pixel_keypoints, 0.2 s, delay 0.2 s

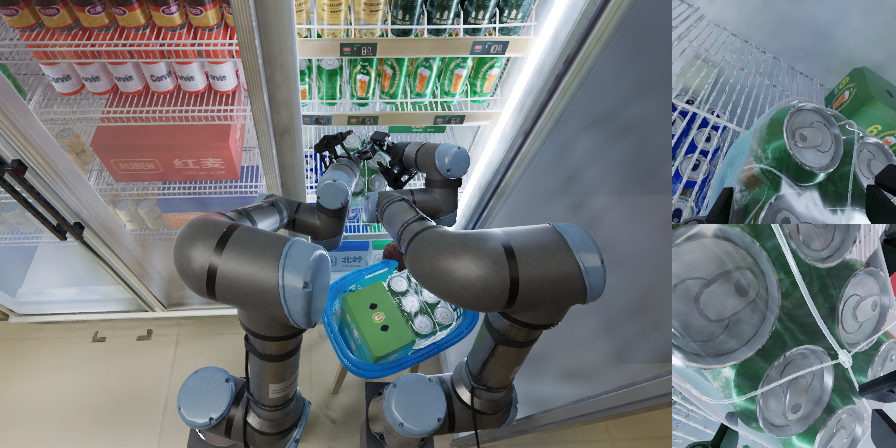R 123 -205 1149, -45 -22 87, -63 -61 -48, 88. L 48 -196 1138, 18 -41 89, 86 -38 -34, 88. Camera 984, 2 -54 -84

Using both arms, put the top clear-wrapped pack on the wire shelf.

R565392510550406508528367506 L511410510533381509504403507
